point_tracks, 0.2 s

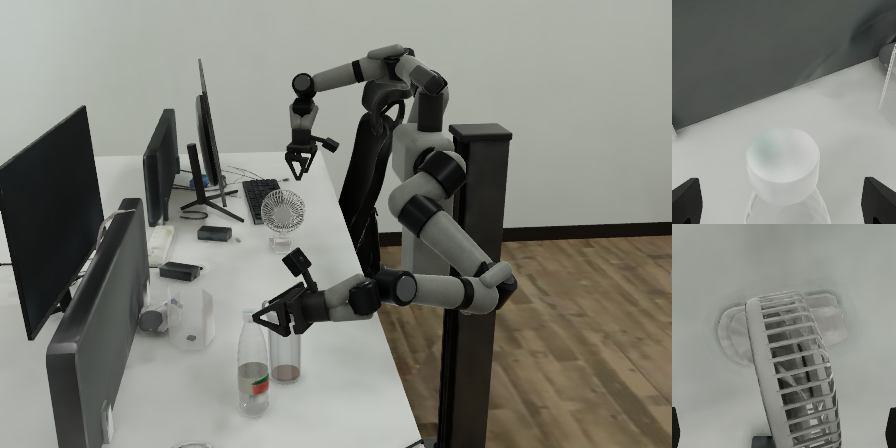R -101 -151 2235, -1 94 35, -22 34 -92, 80. L -130 162 1414, -89 12 43, 38 -29 88, 62. Base. Camera 864, 0 -94 -34
0: (301.4, 133.0, 2.194)
1: (306.0, 168.3, 2.281)
2: (297.3, 177.6, 2.190)
10: (323.6, 305.8, 1.362)
11: (276.5, 302.4, 1.450)
12: (256.1, 319.8, 1.378)
base: (0.000, 0.000, 0.000)

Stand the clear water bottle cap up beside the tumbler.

0: (301.4, 132.9, 2.194)
1: (306.0, 168.2, 2.281)
2: (297.2, 177.6, 2.189)
10: (339.1, 296.9, 1.346)
11: (291.0, 294.0, 1.434)
12: (270.7, 310.9, 1.362)
